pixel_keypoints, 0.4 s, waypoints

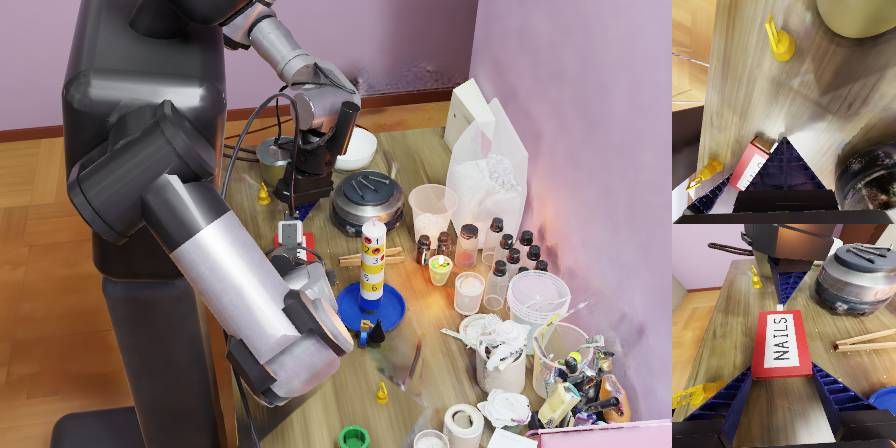R -77 91 1526, -5 -13 99, 100 -4 5, 76. L -81 0 1622, -26 73 63, 80 -21 57, 0. Camera 1110, 0 -74 -67

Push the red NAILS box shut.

R460591500445572501474571499 L474436496464503496456506496
